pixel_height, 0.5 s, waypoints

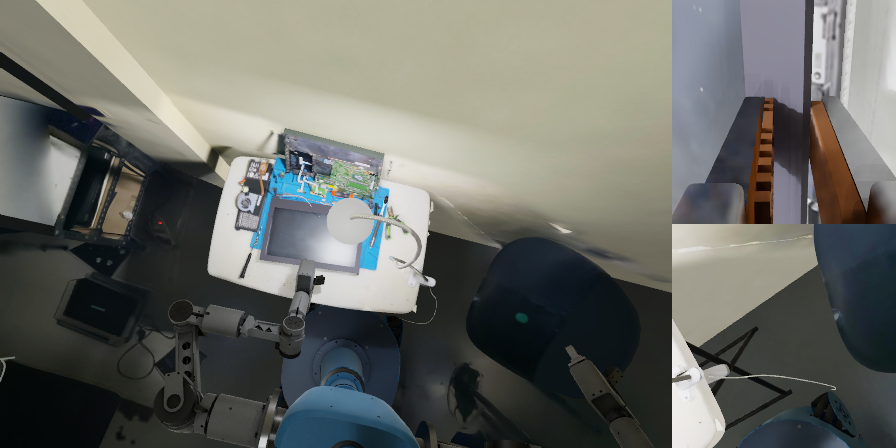R 556 922 -168, 10 84 52, 66 33 -67, 68. L -87 1281 65, 8 82 57, -13 57 -81, 9. Camera 1329, 0 99 16, 100 0 0

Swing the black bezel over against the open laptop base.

R580362407 L310252135481500503491
